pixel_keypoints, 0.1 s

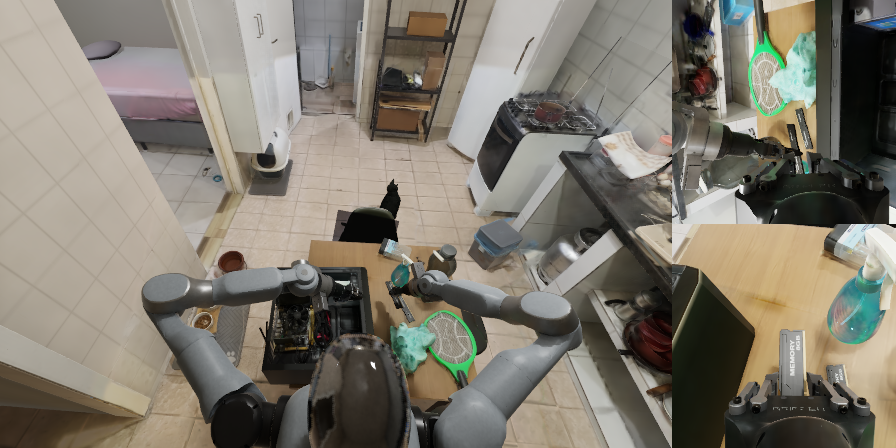R 250 298 1248, -28 32 91, 95 -6 32, 33. L 95 271 1056, 68 35 64, -72 48 51, 15. Camera 1241, 2 -67 -74

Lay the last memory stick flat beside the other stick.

R569601518553606519560604515 L504600500521613503530606497
